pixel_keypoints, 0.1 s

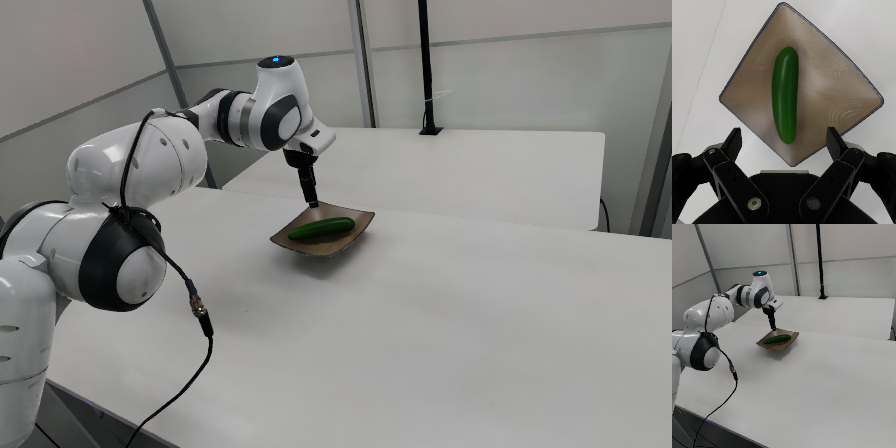R -57 -73 1070, 15 65 74, 13 73 -67, 89. Camera 677, -18 -83 -53

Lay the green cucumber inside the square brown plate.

R468398502476431502480477503
